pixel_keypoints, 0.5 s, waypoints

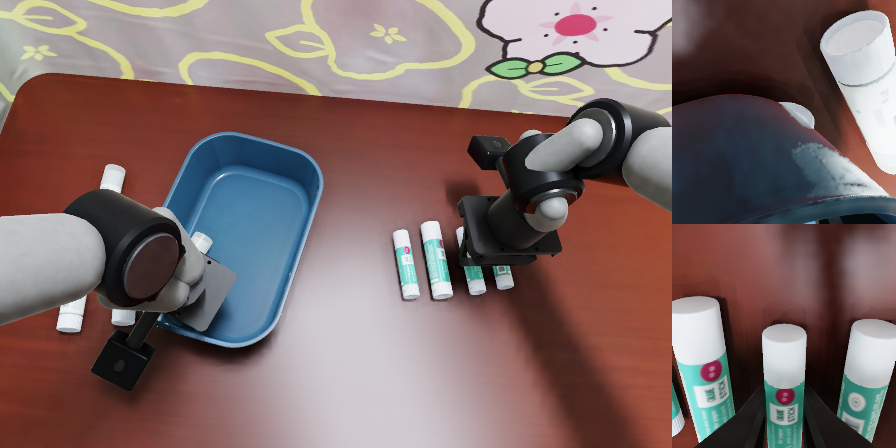R 162 39 632, -24 44 87, 96 1 26, 18. L -177 62 598, -26 11 96, -84 -52 -16, 31. Camera 601, 5 -41 -91

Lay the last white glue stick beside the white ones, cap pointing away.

R691478500616546498652546502 L339577499331570503359594497
